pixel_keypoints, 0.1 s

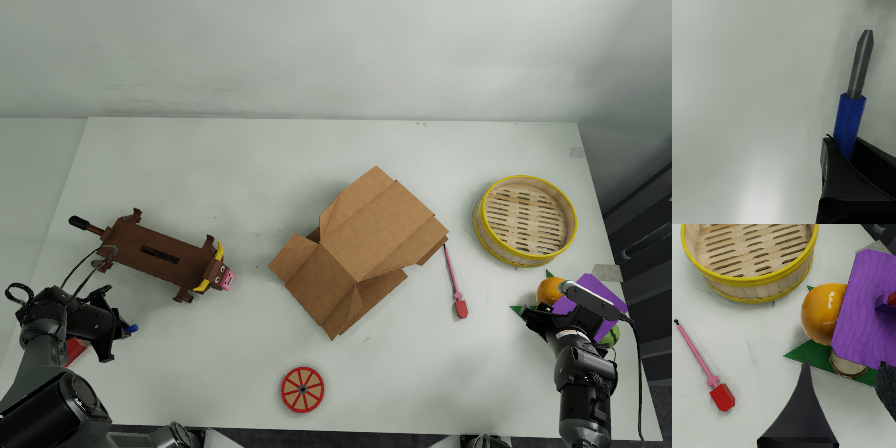R 414 176 788, 30 -14 94, 86 47 -20, 49. L -458 230 893, 10 40 91, -35 -84 41, 13. Camera 943, -2 -43 -91

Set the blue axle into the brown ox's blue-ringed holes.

R712690503681630499715646504 L251638498288649494287663500
